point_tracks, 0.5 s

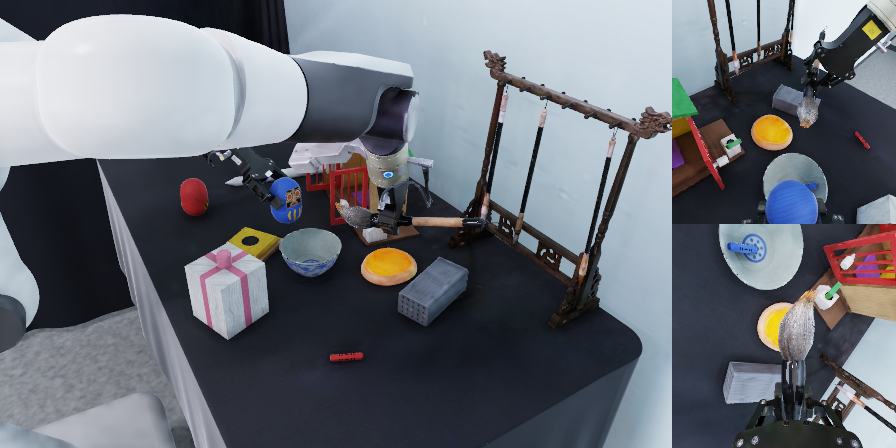R 94 -6 870, 16 49 86, 32 -85 43, 22. L -98 -53 975, 71 70 10, -28 41 -87, 56. Camera 621, 0 -84 -54
0: (389.7, 178.1, 0.767)
1: (391.4, 231.8, 0.861)
2: (398.7, 209.5, 0.879)
10: (232.3, 146.6, 0.964)
11: (273.2, 202.2, 0.942)
12: (289.0, 186.7, 1.008)

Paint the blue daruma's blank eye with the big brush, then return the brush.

0: (395.6, 197.5, 0.823)
1: (406.8, 245.0, 0.913)
2: (413.4, 230.2, 0.925)
10: (204.8, 149.9, 0.988)
11: (243.5, 206.4, 0.983)
12: (258.8, 190.1, 1.037)
